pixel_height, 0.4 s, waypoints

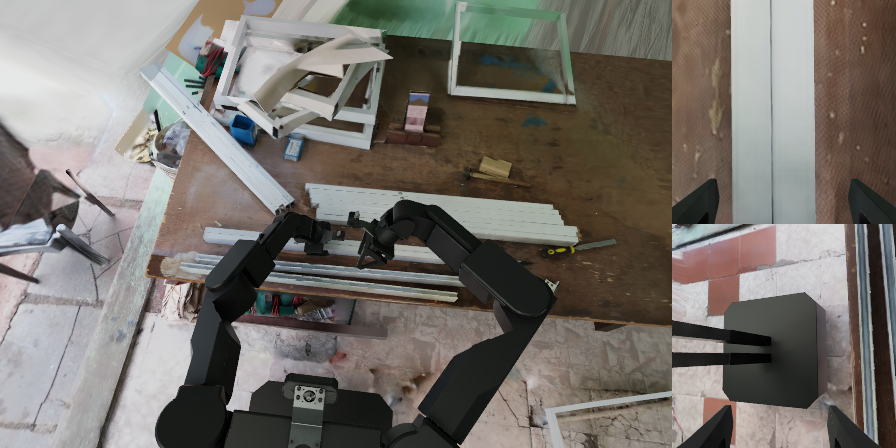R 81 967 380, -55 78 -30, 11 43 90, 49. L -8 1253 540, 44 90 8, -10 14 -99, 66. Camera 1297, 2 90 44, 100 -2 0

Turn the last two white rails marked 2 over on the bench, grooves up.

R362258330500500500501 L330246026500499501501
